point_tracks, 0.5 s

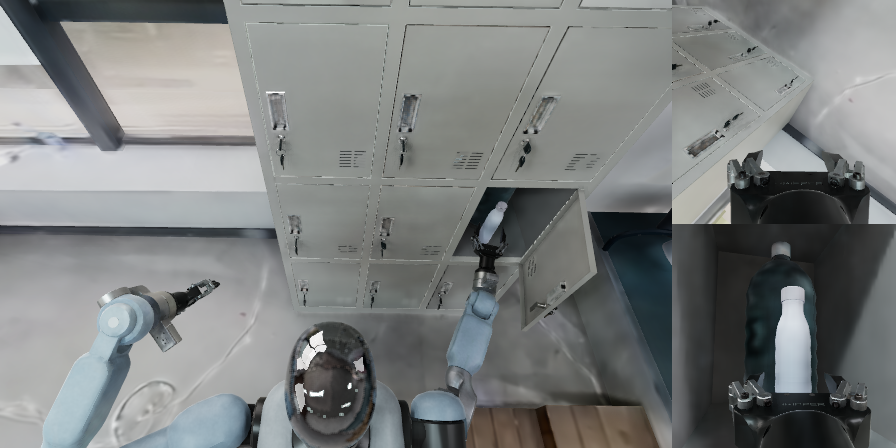R 556 7 1388, 25 -89 38, 97 22 -14, 80. L -345 182 1039, 21 -1 98, -81 56 18, 78. Camera 1778, 0 -56 -83
0: (487.5, 256.8, 1.343)
1: (477.0, 222.9, 1.395)
2: (505.4, 229.0, 1.382)
10: (180.5, 301.2, 0.922)
11: (193.9, 301.4, 1.048)
12: (221.3, 282.1, 1.030)

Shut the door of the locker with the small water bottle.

0: (489.7, 262.8, 1.300)
1: (478.6, 227.6, 1.352)
2: (508.1, 234.0, 1.338)
10: (180.6, 301.2, 0.922)
11: (194.0, 301.4, 1.048)
12: (221.4, 282.0, 1.030)
